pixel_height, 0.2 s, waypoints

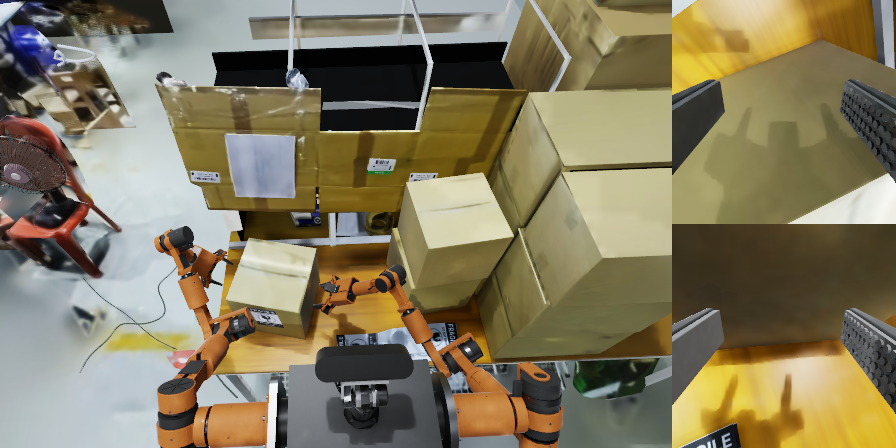R -81 1335 614, -63 74 22, 29 -4 96, 73. L -412 1292 684, 31 93 19, 42 -32 85, 72. Camera 1503, -1 82 57, 100 1 0

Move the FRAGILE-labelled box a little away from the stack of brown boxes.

R317295170502494504500 L230275195497487496500
